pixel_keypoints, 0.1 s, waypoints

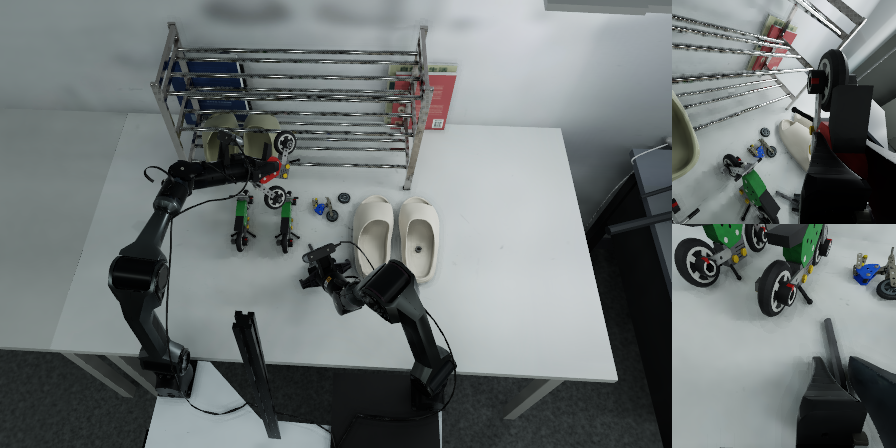R -51 105 1495, -34 -34 88, 90 -38 20, 27. L -155 -142 1322, 84 -19 51, 54 30 -79, 23. Camera 1351, -1 -51 -86

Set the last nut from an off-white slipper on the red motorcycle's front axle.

R500573481479548482491539481 L389421500438413507434410493
